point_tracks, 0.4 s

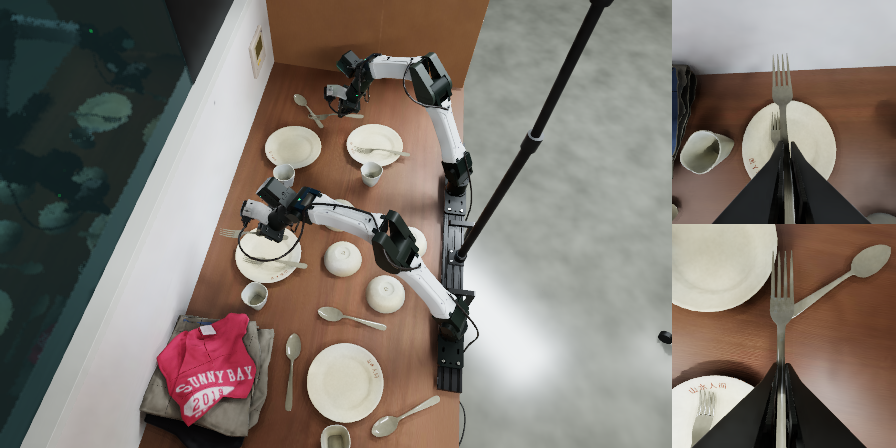R 19 -401 1627, -42 47 77, 1 -85 53, 10. L -217 26 1285, -60 37 71, 15 -82 55, 11. Camera 1252, 0 -53 -85
0: (356.3, 90.7, 1.535)
1: (341.2, 116.9, 1.619)
2: (341.2, 111.0, 1.635)
10: (282.1, 217.2, 1.200)
11: (261.8, 228.6, 1.293)
12: (259.2, 237.5, 1.276)

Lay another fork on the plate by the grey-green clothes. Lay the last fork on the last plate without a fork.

0: (324.4, 108.0, 1.472)
1: (310.1, 131.6, 1.563)
2: (311.0, 127.4, 1.573)
10: (278.6, 255.0, 1.081)
11: (258.4, 266.5, 1.175)
12: (256.2, 273.2, 1.164)
